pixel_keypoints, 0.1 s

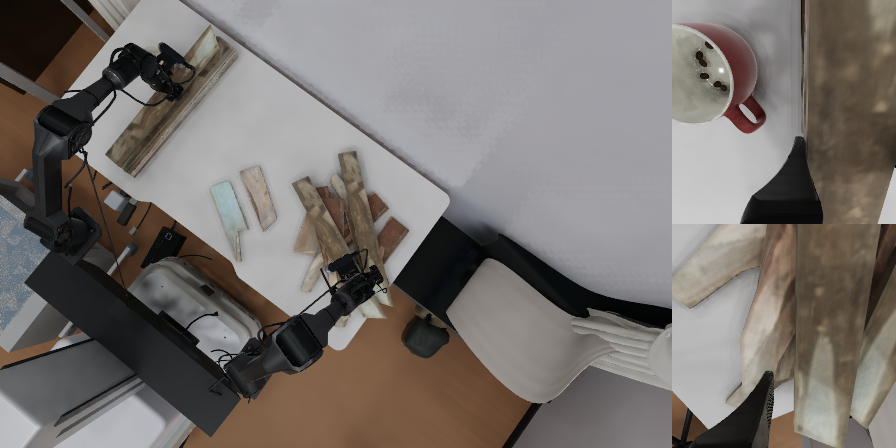R 59 173 1337, 2 8 100, 87 -49 2, 99. L -493 -397 1355, -1 5 100, 79 61 -3, 61. Camera 1443, 0 -8 -100

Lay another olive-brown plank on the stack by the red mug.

R521592500501604500539573500 L319278502340307502329296502
